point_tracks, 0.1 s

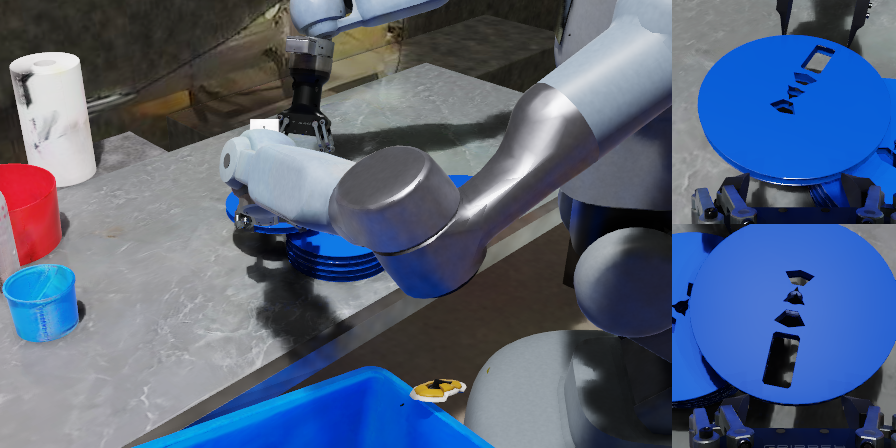R -69 -77 1480, -13 99 7, -96 -14 25, 70. L -94 9 1333, -1 27 96, 100 -1 1, 72. Camera 742, 0 -87 -50
0: (305.1, 111.1, 1.471)
1: (321.4, 183.1, 1.469)
2: (272.3, 176.5, 1.491)
10: (271.4, 207.1, 1.218)
11: (305.7, 229.2, 1.334)
12: (247.4, 229.6, 1.333)

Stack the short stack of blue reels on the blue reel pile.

0: (320.6, 114.3, 1.458)
1: (336.8, 186.9, 1.455)
2: (287.0, 180.2, 1.476)
10: (291.5, 208.7, 1.210)
11: (324.1, 229.9, 1.326)
12: (266.3, 230.0, 1.326)
